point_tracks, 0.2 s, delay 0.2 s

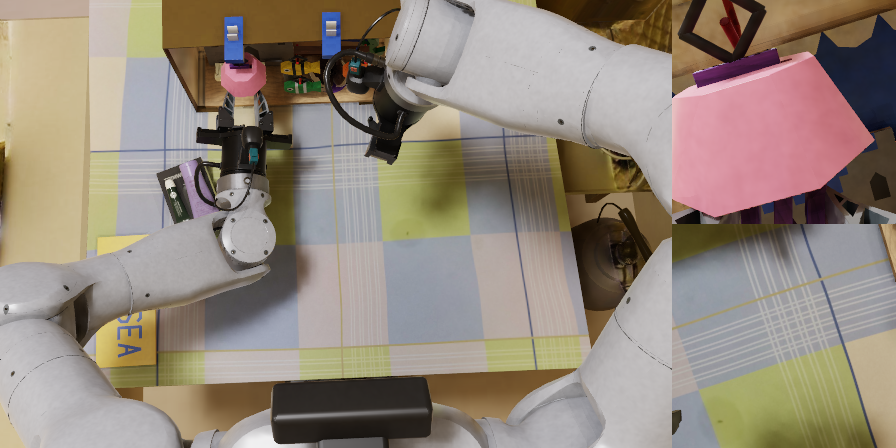R 65 -135 913, -15 17 97, 28 -94 20, 81. L -142 -211 1048, -5 -96 27, 96 3 28, 30. Camera 1116, 0 -22 -98
0: (407.1, 92.3, 0.796)
1: (374.3, 158.5, 0.902)
2: (394.5, 90.3, 0.923)
10: (245.0, 160.4, 1.016)
11: (259.9, 88.9, 1.055)
12: (227.7, 86.2, 1.041)

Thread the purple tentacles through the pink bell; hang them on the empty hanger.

0: (407.1, 92.2, 0.796)
1: (374.1, 158.7, 0.902)
2: (394.5, 89.9, 0.923)
10: (245.1, 148.9, 1.023)
11: (250.0, 77.4, 1.057)
12: (237.2, 76.3, 1.052)
